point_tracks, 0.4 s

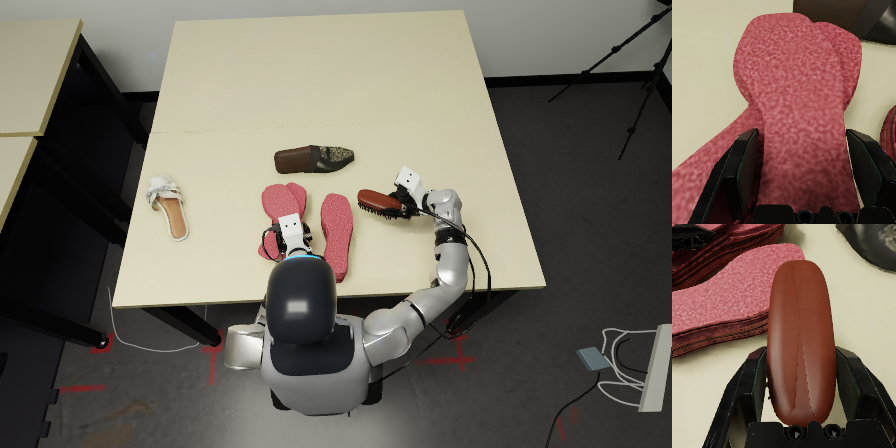R 133 -53 1022, -73 -3 68, 42 -80 42, 43. L -122 10 1063, -23 -57 79, 96 -24 11, 59. Camera 1031, -1 -46 -89
0: (427.4, 203.5, 0.940)
1: (382.2, 213.3, 1.008)
2: (390.9, 194.6, 1.035)
10: (298.1, 255.3, 0.968)
11: (305.5, 224.1, 1.067)
12: (277.3, 231.0, 1.059)

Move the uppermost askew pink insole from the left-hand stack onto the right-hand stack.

0: (427.4, 203.4, 0.940)
1: (385.2, 206.8, 1.017)
2: (388.0, 200.8, 1.026)
10: (299.7, 253.4, 0.946)
11: (308.5, 221.9, 1.043)
12: (284.5, 225.4, 1.038)
